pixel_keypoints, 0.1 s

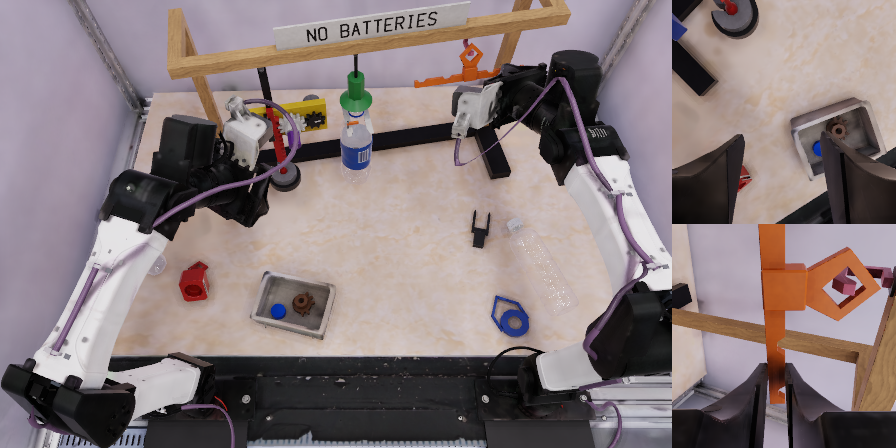R 285 -254 828, -38 -57 72, -9 -76 -65, 12. L -141 -44 811, 42 -17 89, 83 48 -30, 55. Camera 960, -4 -49 -87

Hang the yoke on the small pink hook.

R714314506665280501666264510 L368475500432475501400446499
